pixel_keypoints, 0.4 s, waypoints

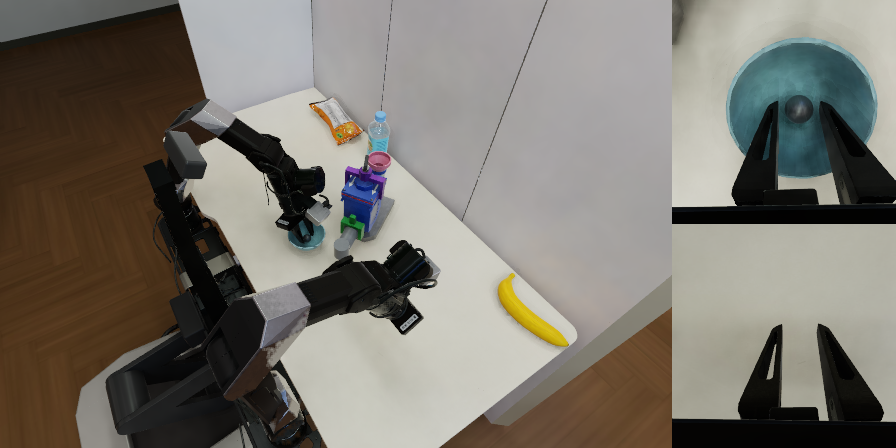R 138 169 778, 45 32 83, 54 64 -54, 29. L -78 29 1016, 27 76 59, -61 61 -50, 33. Camera 831, 0 -64 -77

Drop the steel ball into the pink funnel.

R549613500561612502578643498 L454464504462530502478508506
